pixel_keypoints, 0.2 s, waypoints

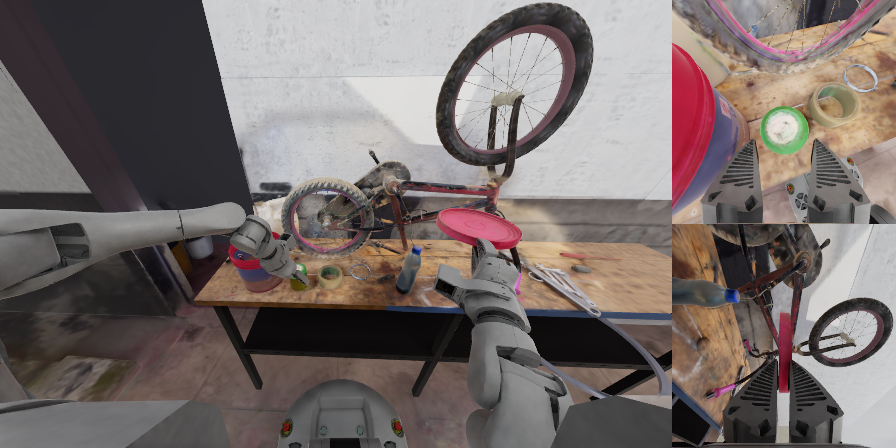R 375 57 491, 47 -44 76, 0 -87 -50, 18. L -164 221 748, 15 59 79, 94 17 -30, 99. Base. Camera 627, 0 -86 -51

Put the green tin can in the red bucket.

R649577500641537491644527510 L449565505474589502446577507 B500500500
